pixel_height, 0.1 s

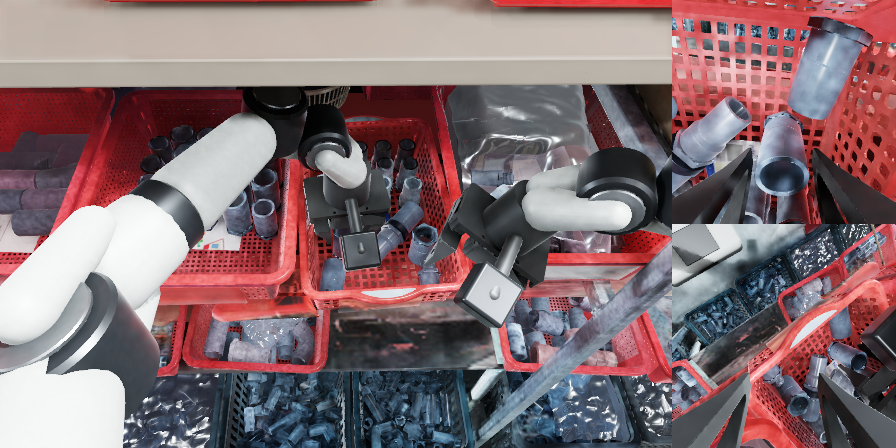R 131 459 265, -41 91 2, -81 -37 45, 49. L 16 546 376, 0 100 0, -99 0 -17, 44. Camera 600, 0 81 58, 100 -1 0

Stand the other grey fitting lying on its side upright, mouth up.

R449270140502497499501 L346229065500500500501
